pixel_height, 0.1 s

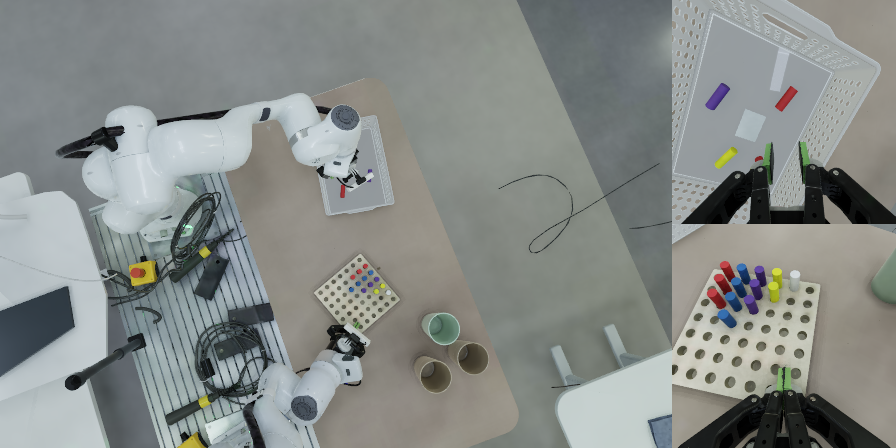R 59 1408 -119, 40 76 51, 79 0 -62, 0. L 1 1360 351, -6 99 -13, -80 -12 -59, 33. Camera 1437, 0 99 14, 100 0 0

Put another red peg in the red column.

R355327027499500501500 L336164067515504507501
